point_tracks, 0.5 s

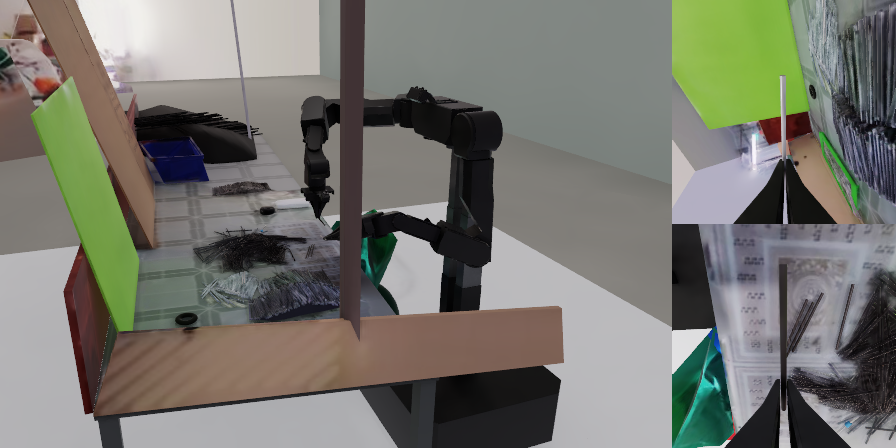R -63 -32 2010, 0 94 35, -95 10 -28, 5. L -25 42 1767, -93 23 -27, 20 97 14, 1. Camera 795, 0 -94 -34
0: (317.3, 180.7, 1.968)
1: (321.2, 214.3, 2.014)
2: (314.0, 215.0, 2.007)
10: (364.5, 228.6, 1.799)
11: (328.2, 241.5, 1.769)
12: (326.8, 234.7, 1.766)

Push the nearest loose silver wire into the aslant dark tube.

0: (317.4, 183.4, 1.932)
1: (320.8, 217.7, 1.976)
2: (315.0, 218.3, 1.970)
10: (370.9, 234.5, 1.836)
11: (336.3, 245.1, 1.792)
12: (336.1, 238.9, 1.785)
